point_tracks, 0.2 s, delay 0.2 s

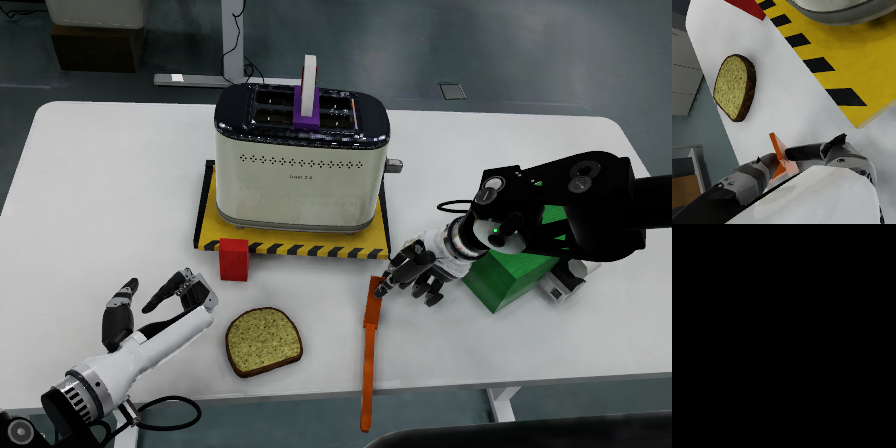R 53 92 774, -80 54 25, 32 3 95, 3, tips 15 137 180, 21 163 202, 3 129 154, -17 138 147, -37 148 142. L -206 59 655, -25 -65 72, 97 -13 23, 51, tips -29 95 198, -32 179 206, -4 124 152, 14 136 145, 32 148 139. Camera 690, 12 -63 -77
0: (447.9, 244.2, 0.744)
1: (372.0, 291.0, 0.764)
2: (376.2, 289.8, 0.785)
3: (0.015, 0.137, 0.180)
4: (0.021, 0.163, 0.202)
5: (0.003, 0.129, 0.154)
6: (-0.017, 0.138, 0.147)
7: (-0.037, 0.148, 0.142)
10: (163.3, 358.1, 0.569)
11: (191.2, 270.0, 0.663)
12: (128.4, 278.9, 0.647)
13: (-0.029, 0.095, 0.198)
14: (-0.032, 0.179, 0.206)
15: (-0.004, 0.124, 0.152)
16: (0.014, 0.136, 0.145)
17: (0.032, 0.148, 0.139)

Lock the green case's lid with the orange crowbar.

0: (455.4, 229.4, 0.717)
1: (377.0, 278.4, 0.738)
2: (380.7, 277.6, 0.757)
10: (163.2, 358.0, 0.569)
11: (193.3, 269.6, 0.664)
12: (126.1, 279.0, 0.646)
13: (-0.029, 0.096, 0.198)
14: (-0.032, 0.178, 0.206)
